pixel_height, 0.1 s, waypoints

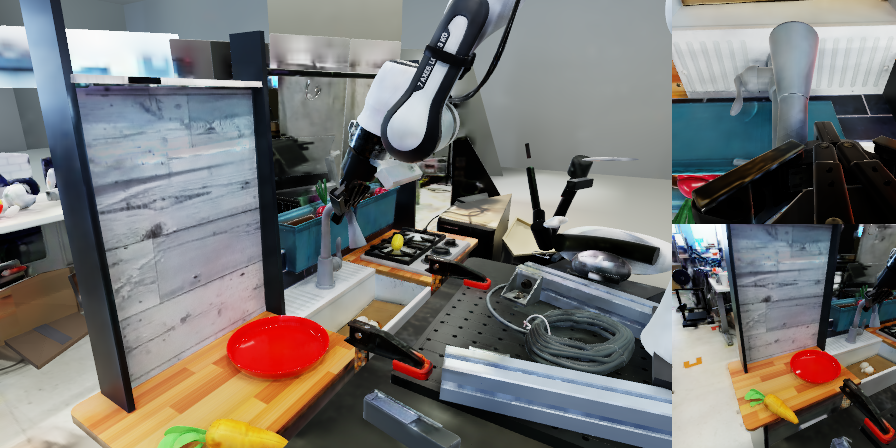R 4 252 873, -36 90 24, -56 0 -83, 0. Camera 440, 0 29 96, 100 0 0

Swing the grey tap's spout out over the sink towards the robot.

R342216194500500500499
